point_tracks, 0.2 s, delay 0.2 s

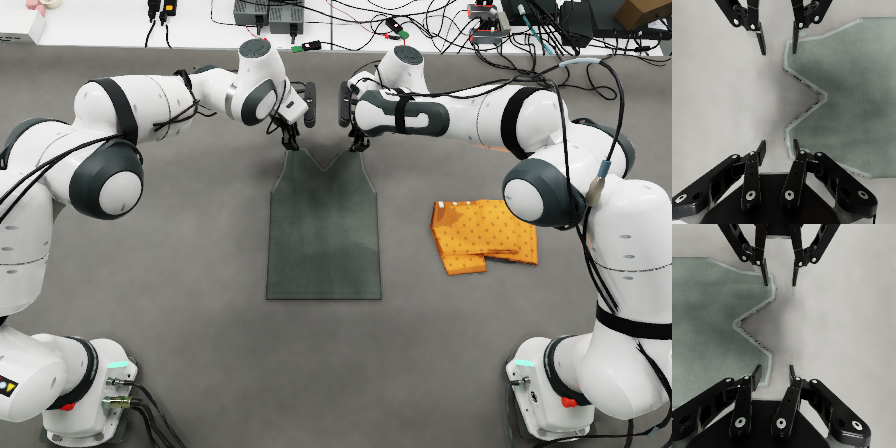R 50 -241 1183, -31 37 88, -1 -92 38, 49. L -119 -245 1180, 15 38 91, 1 92 -39, 50. Camera 1023, 3 -39 -92
0: (368.4, 117.6, 1.078)
1: (353.2, 152.0, 1.170)
2: (352.6, 132.2, 1.196)
10: (284.3, 114.8, 1.071)
11: (294.9, 150.7, 1.167)
12: (295.7, 130.7, 1.194)

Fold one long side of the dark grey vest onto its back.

0: (381.3, 108.3, 1.008)
1: (363.8, 145.5, 1.101)
2: (365.7, 125.3, 1.129)
10: (279.5, 108.6, 1.011)
11: (288.6, 146.5, 1.110)
12: (292.4, 125.3, 1.134)
